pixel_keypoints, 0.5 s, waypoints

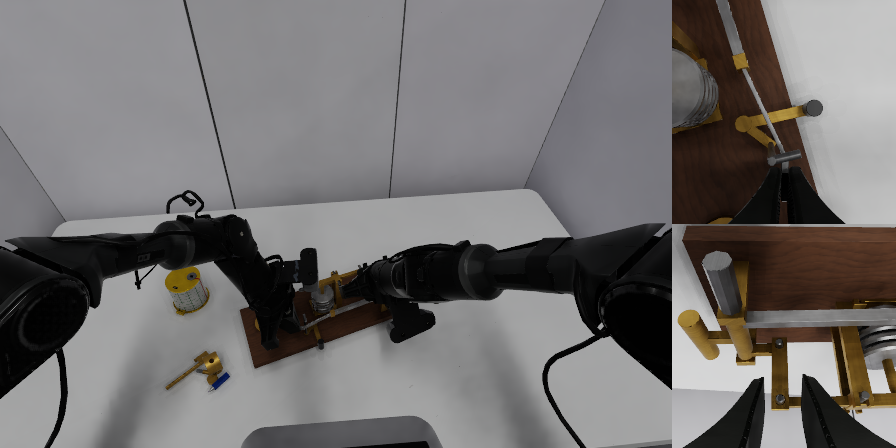R 58 100 681, -25 17 95, -92 25 -29, 19. L -74 172 660, 37 70 61, 6 64 -77, 3. Camera 635, -1 -73 -69

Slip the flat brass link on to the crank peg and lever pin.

R595585470583607465564602481 L415608526457675515457646530
